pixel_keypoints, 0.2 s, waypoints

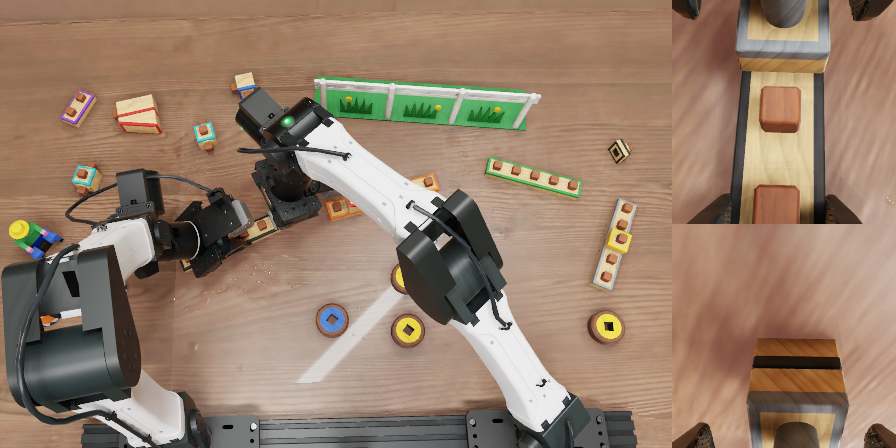R -91 -21 916, -25 41 88, 44 86 -28, 52. L -158 20 933, 63 -5 77, 42 86 -30, 31. Camera 903, 0 -33 -94

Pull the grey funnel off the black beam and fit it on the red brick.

R460430512440459510456512510 L342526500406527505402510495
